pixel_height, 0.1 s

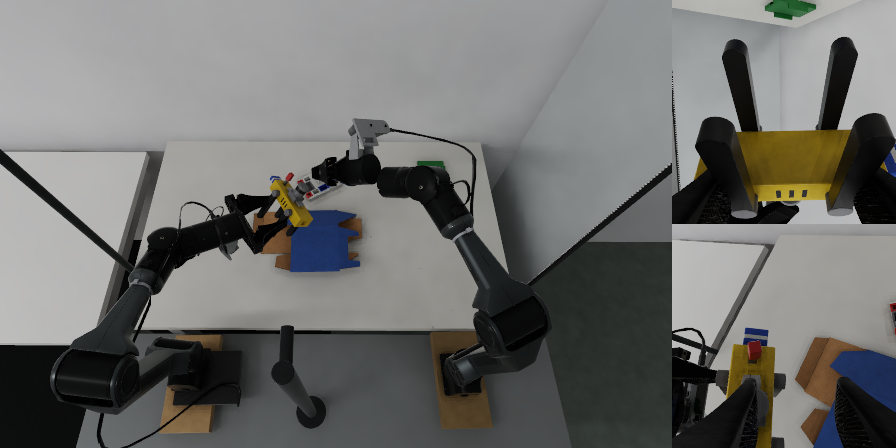R -21 683 494, -71 60 37, 70 55 46, 44. L -133 743 434, 83 24 51, -52 0 85, 68. Camera 1014, 0 88 48, 100 0 0

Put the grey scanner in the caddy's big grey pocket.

R320181323490497504501 L273213272500500500473
